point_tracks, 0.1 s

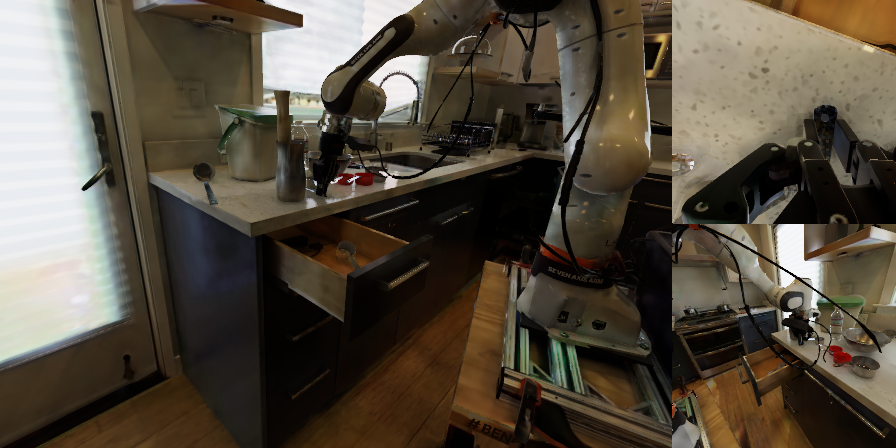R -42 -98 972, -22 93 28, -42 17 -89, 16. Camera 267, 6 -94 -35
0: (330.6, 151.1, 0.939)
1: (324.5, 190.7, 0.988)
2: (319.1, 191.7, 0.956)

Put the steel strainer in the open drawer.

0: (333.5, 150.8, 0.930)
1: (324.2, 190.8, 0.970)
2: (320.8, 191.0, 0.952)
